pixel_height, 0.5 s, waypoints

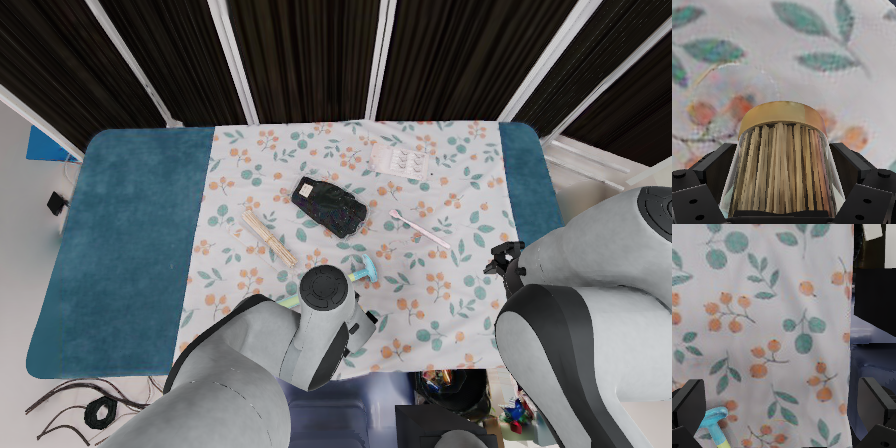R 283 567 86, -1 100 -5, 1 -5 -100, 85. L 12 791 67, 7 100 -6, -69 1 -72, 53. Camera 859, 2 93 36, 100 -2 0

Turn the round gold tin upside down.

L334320067534499536460
